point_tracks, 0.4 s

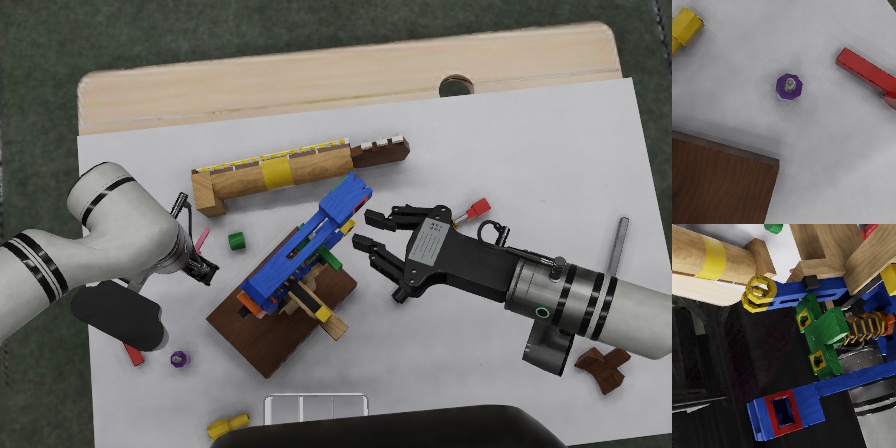R 34 8 713, -90 -30 31, -41 81 -42, 22. L -182 53 943, 0 20 98, -88 -46 9, 10. Camera 1018, 0 -19 -98
0: (494.0, 272.8, 0.677)
1: (380.3, 214.9, 0.722)
2: (363.3, 250.5, 0.705)
10: (169.9, 250.6, 0.825)
11: (180.4, 260.7, 0.944)
12: (201.3, 271.8, 0.941)

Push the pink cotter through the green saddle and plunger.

0: (515.1, 205.0, 0.632)
1: (383.1, 175.9, 0.680)
2: (373.0, 213.4, 0.660)
10: (177.2, 241.4, 0.809)
11: (191.2, 252.6, 0.928)
12: (203.1, 263.1, 0.925)
